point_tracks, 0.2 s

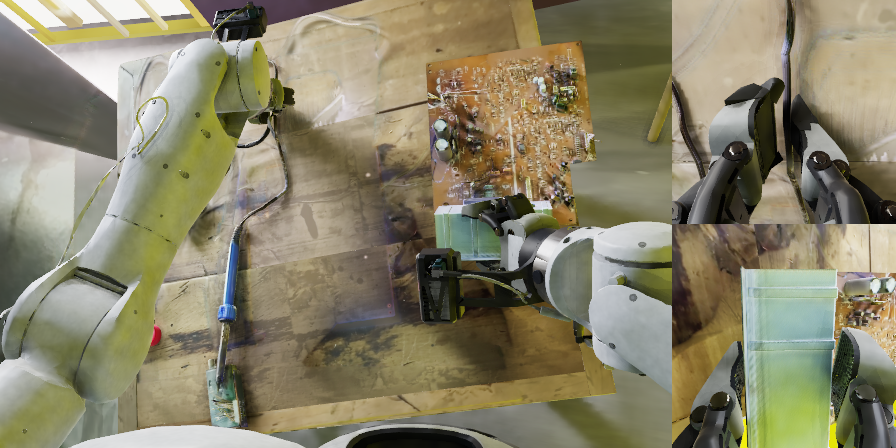R 162 11 738, -31 -17 94, -12 -97 -22, 57. L -93 -179 993, 14 -6 99, 99 -7 -15, 4. Camera 857, -27 -28 -92
0: (548.9, 258.2, 0.626)
1: (485.3, 267.7, 0.746)
2: (480.4, 200.1, 0.729)
10: (251.8, 93.6, 0.874)
11: (281.0, 103.2, 0.991)
12: (265.5, 104.7, 0.994)

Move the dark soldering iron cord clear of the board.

0: (548.7, 258.4, 0.626)
1: (483.9, 250.3, 0.742)
2: (481.6, 218.5, 0.734)
10: (239.3, 93.0, 0.876)
11: (264.1, 103.0, 0.995)
12: (251.1, 105.3, 0.997)
